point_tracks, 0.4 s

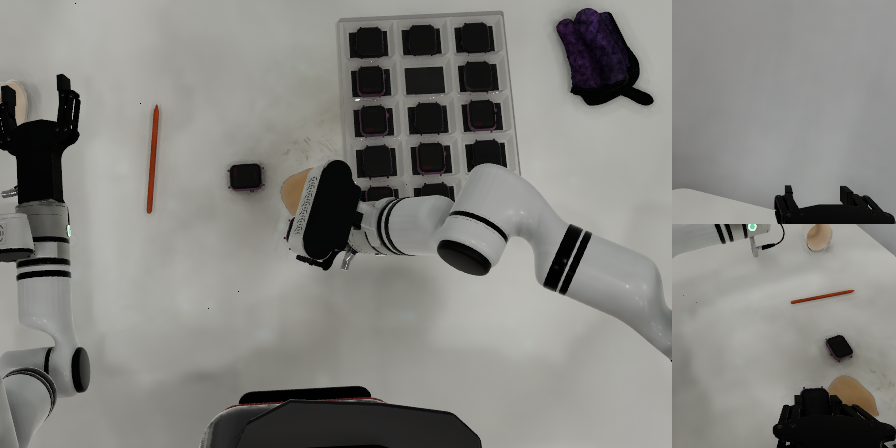R -36 10 1005, -50 3 87, 27 -94 19, 36. L -348 -152 952, -13 -96 24, 97 -17 -15, 62. Camera 1033, 0 -23 -97
0: (357.1, 229.3, 0.901)
1: (299.8, 253.6, 1.000)
2: (312.6, 210.6, 1.011)
10: (40.3, 191.5, 0.923)
11: (68.7, 86.4, 0.946)
12: (3.8, 99.9, 0.959)

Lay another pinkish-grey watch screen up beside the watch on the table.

0: (308.0, 193.8, 0.914)
1: (259.0, 231.1, 1.009)
2: (259.3, 195.5, 1.018)
